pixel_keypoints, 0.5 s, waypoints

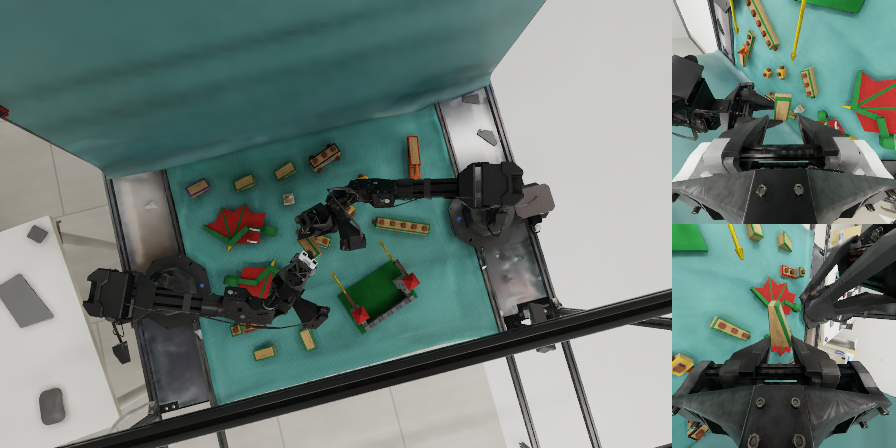R -77 32 1298, -58 53 62, -68 9 -72, 31. L -80 91 1254, 33 -48 81, -54 60 58, 49. Camera 1495, 1 -12 -99

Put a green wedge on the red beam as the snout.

R497480500474518491468519508 L450592518463559516479538510
